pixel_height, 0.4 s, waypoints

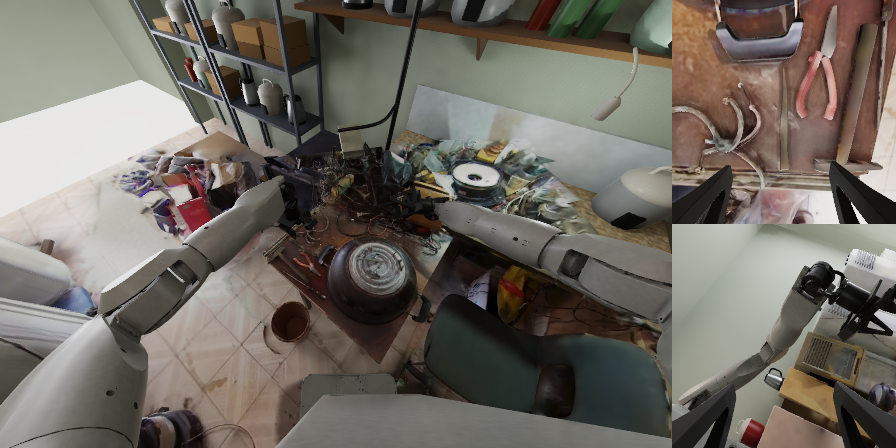R 168 517 467, -96 -25 -8, -27 92 29, 69. L -150 699 482, 14 98 -11, -58 -1 -82, 69. Base. Head 0 54. Camera 837, 0 80 59, 100 1 0

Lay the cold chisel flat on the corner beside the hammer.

R388203320500500500501 L299228157497500497502 B500500500 E500500
